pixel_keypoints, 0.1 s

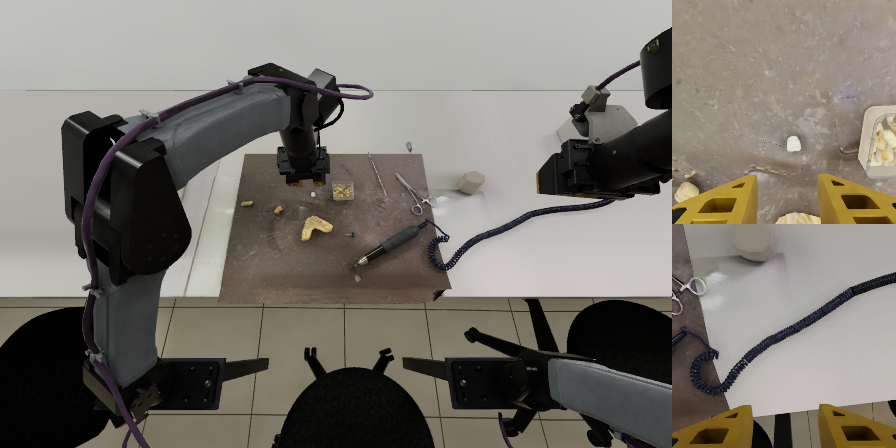R 343 -56 411, 4 18 98, 99 9 -6, 29. L -61 -95 597, 3 36 93, 100 -5 -1, 26. Camera 555, 0 -42 -91

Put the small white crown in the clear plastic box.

R815395468706440479743446480 L467392513482443508465445507
